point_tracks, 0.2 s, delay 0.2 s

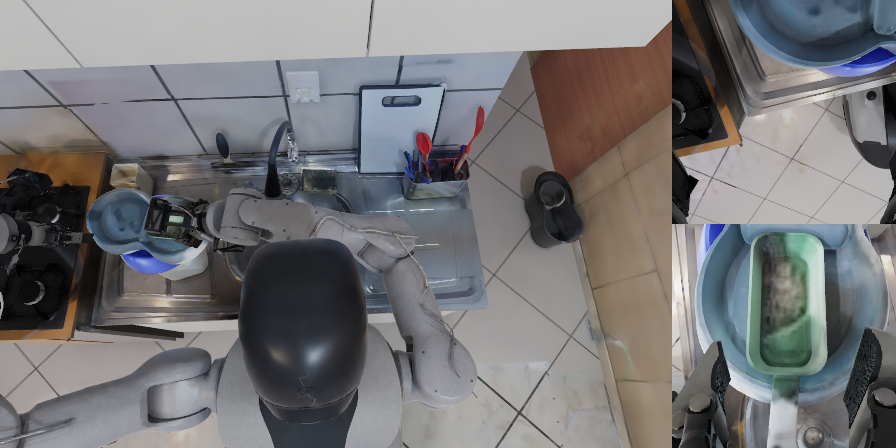R -362 2 939, -75 7 66, 12 -97 23, 75. L -590 16 859, 6 -1 100, 98 18 -6, 120. Camera 1237, 0 -31 -95
0: (210.5, 221.4, 0.859)
1: (179.0, 244.6, 0.928)
2: (187.3, 205.8, 0.950)
10: (15.7, 233.3, 0.739)
11: (94.2, 237.5, 0.855)
12: (33.7, 225.6, 0.863)

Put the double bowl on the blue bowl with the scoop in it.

0: (238.1, 211.3, 0.801)
1: (199.9, 246.7, 0.864)
2: (211.9, 185.6, 0.895)
10: (15.7, 233.3, 0.739)
11: (94.4, 237.6, 0.855)
12: (33.4, 225.5, 0.863)
